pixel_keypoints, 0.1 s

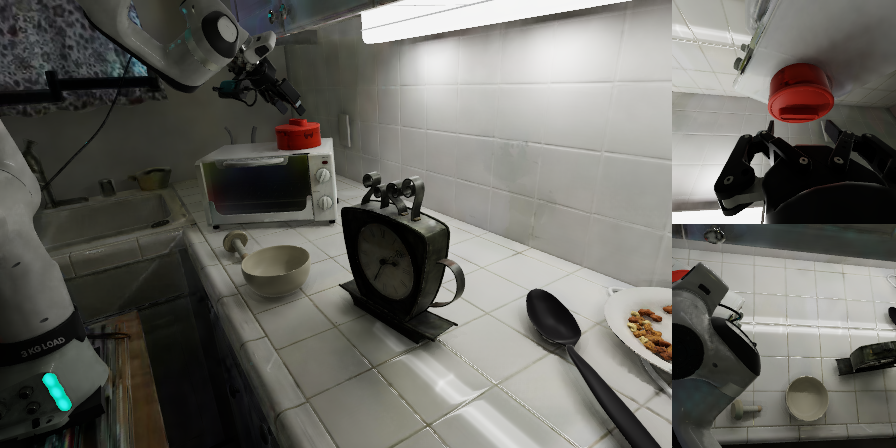R -111 -296 1027, 56 55 62, -59 -26 76, 88. Camera 381, -8 -93 -37

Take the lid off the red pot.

R428285508467339502449337505
